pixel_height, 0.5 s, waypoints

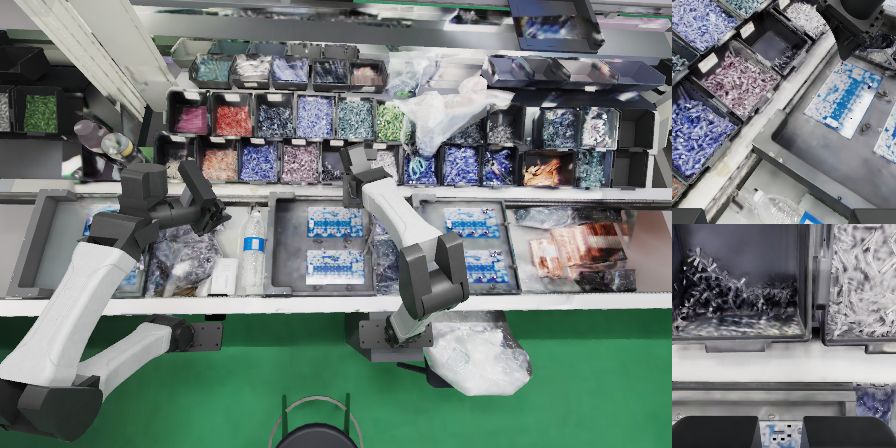R 99 802 316, 0 93 36, 100 -1 1, 1. L -224 677 239, 63 64 44, 56 1 -83, 25. Camera 956, 6 95 31, 100 -6 0

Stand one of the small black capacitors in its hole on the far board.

R356208140497500500499 L225215270498499501499
